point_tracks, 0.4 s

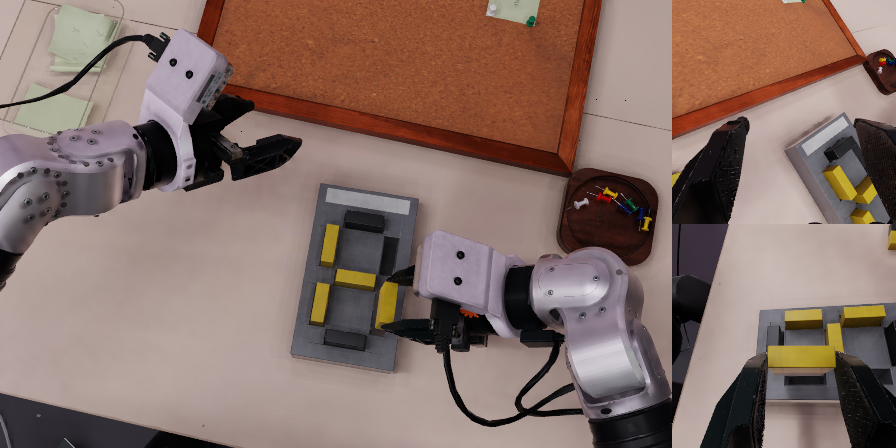R 51 67 739, -81 10 57, 14 -92 36, 35. L -59 -83 746, 71 -27 65, 67 53 -52, 61. Camera 844, 0 -24 -97
0: (530.9, 296.7, 0.670)
1: (392.6, 336.0, 0.729)
2: (400.3, 273.0, 0.749)
10: (146.0, 156.5, 0.668)
11: (297.3, 149.0, 0.725)
12: (236.8, 104.0, 0.767)

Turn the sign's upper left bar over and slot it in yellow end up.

0: (532.5, 295.0, 0.673)
1: (395.1, 326.3, 0.734)
2: (402.1, 275.2, 0.750)
10: (145.8, 146.5, 0.663)
11: (294.1, 136.8, 0.727)
12: (230.1, 94.3, 0.766)
